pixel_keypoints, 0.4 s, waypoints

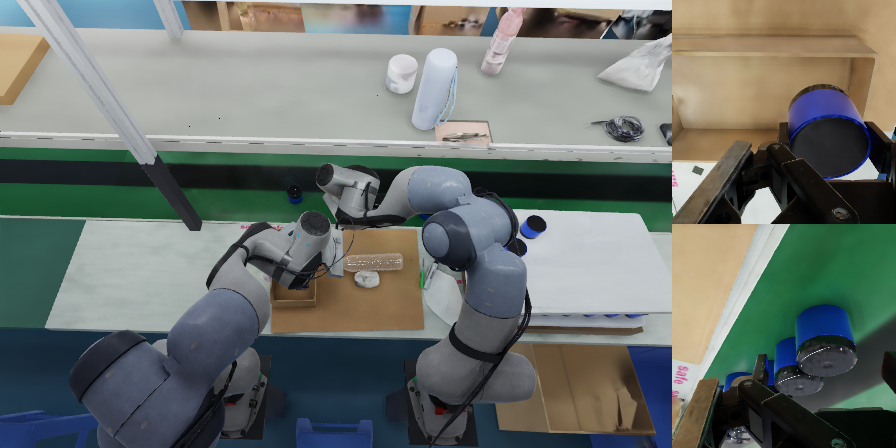R 133 -75 1350, 48 19 86, -47 -77 44, 87. L -109 153 1118, -18 45 87, 3 89 -45, 60. Camera 1218, 1 -47 -88

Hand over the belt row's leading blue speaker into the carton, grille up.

R521452496545481495529444497 L472556522465587527466569510
